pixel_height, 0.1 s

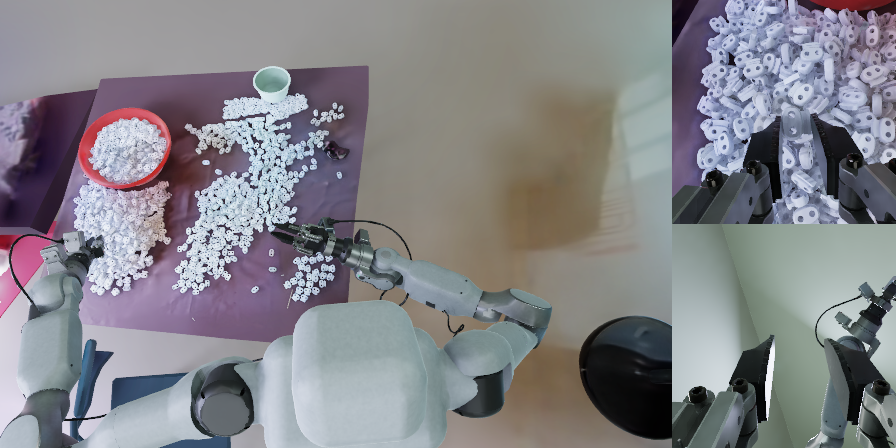R -154 1091 319, -93 -30 21, -35 88 -32, 35. L -682 1252 341, -16 77 62, 97 0 24, 18. Camera 1345, -1 96 29, 100 1 0

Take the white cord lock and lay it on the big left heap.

R277230254500500500501 L099239084500500500486
